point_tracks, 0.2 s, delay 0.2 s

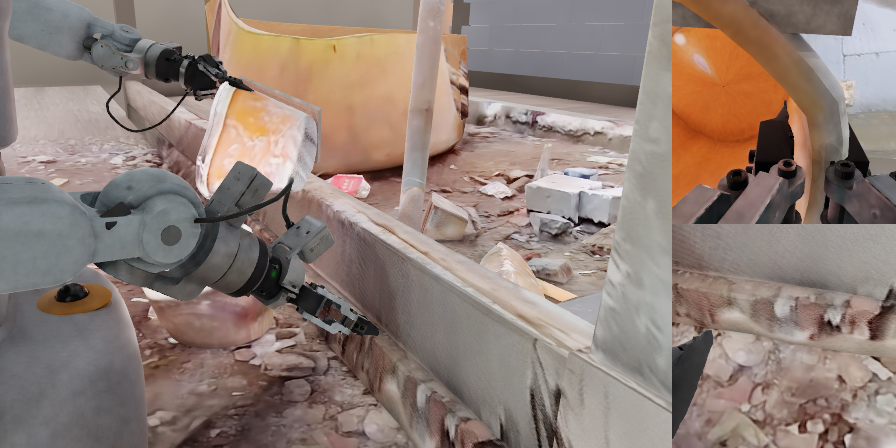R 22 117 702, 66 41 63, 58 26 -77, 92. L -168 -254 1087, 92 35 -20, 20 -83 -52, 10. Camera 611, 1 -95 -32
0: (285.1, 284.0, 0.626)
1: (327.8, 300.5, 0.745)
2: (381.8, 335.6, 0.658)
10: (196.3, 75.3, 1.111)
11: (250.6, 86.1, 1.079)
12: (248.7, 100.7, 1.095)

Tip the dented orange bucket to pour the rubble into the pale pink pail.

10: (227.3, 71.8, 1.095)
11: (270.0, 104.4, 1.056)
12: (267.2, 112.7, 1.070)
